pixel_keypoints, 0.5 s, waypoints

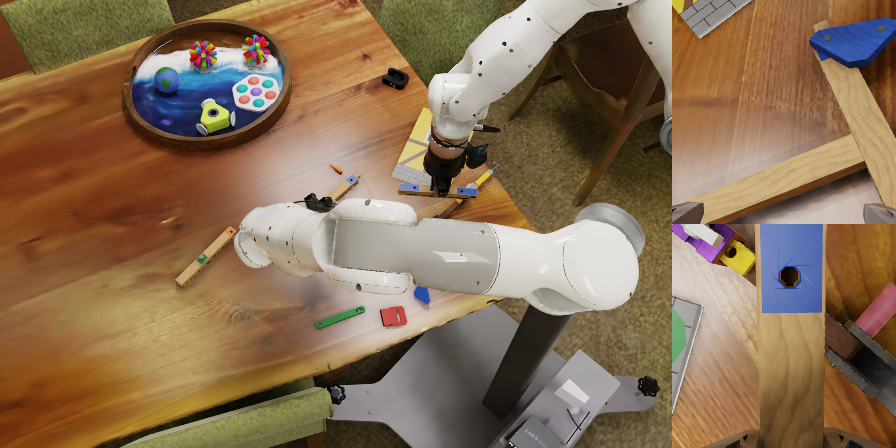R 219 -74 1338, 1 52 85, -9 85 -52, 19. L 22 1 1297, 48 -9 87, 47 86 -17, 56. Camera 1204, 0 -51 -86

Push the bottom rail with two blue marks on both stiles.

R594390508587435503586446511 L474515517517523510494478514
